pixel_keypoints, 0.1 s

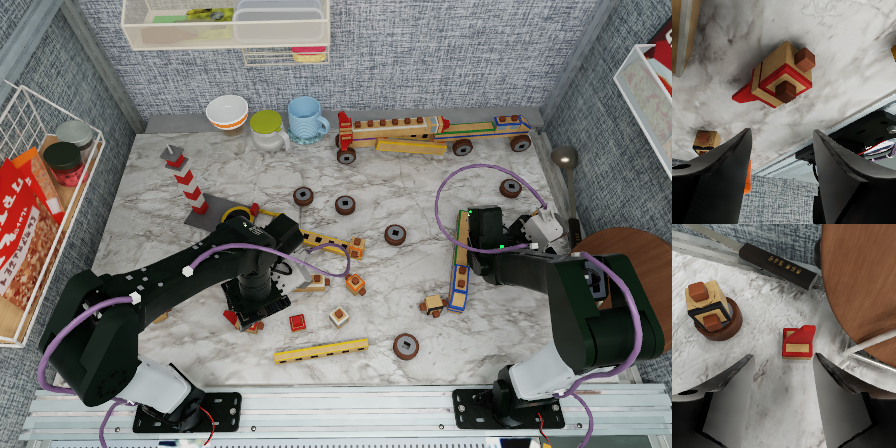R 437 60 895, 90 -14 41, 35 80 -49, 49. L -189 183 818, -11 57 82, 52 73 -44, 49. Camera 859, -2 -54 -84

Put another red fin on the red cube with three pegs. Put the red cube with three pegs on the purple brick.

R658562505692526501711570496 L403594493409657493402605500
